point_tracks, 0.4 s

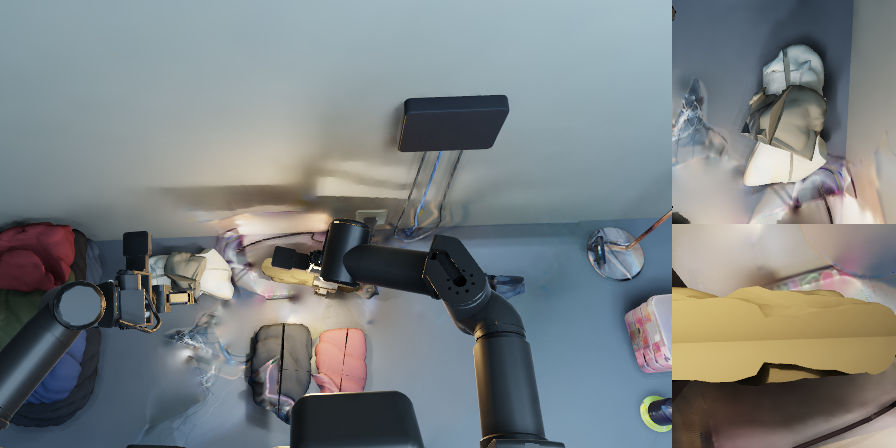R -34 134 1333, -15 26 95, 19 -94 28, 41. L -366 163 1162, -3 16 99, 100 -8 4, 107. Camera 1328, 0 -41 -91
0: (328.5, 270.8, 1.219)
1: (319.2, 291.9, 1.325)
2: (324.2, 267.4, 1.342)
10: (144.1, 300.1, 1.044)
11: (192.4, 298.6, 1.165)
12: (131.7, 303.9, 1.160)

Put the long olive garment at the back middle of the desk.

0: (327.4, 274.7, 1.239)
1: (319.8, 287.4, 1.350)
2: (321.4, 279.5, 1.356)
10: (144.0, 300.0, 1.044)
11: (192.4, 298.5, 1.165)
12: (131.7, 303.8, 1.160)
